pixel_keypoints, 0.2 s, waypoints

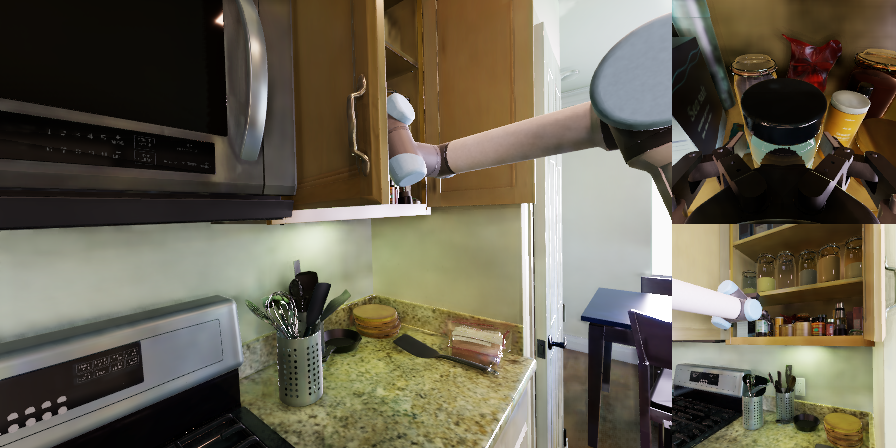R -43 -133 841, -64 42 65, 69 -5 72, 85. Camera 493, -4 -100 -4

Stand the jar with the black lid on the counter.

R513394500477429518493431483
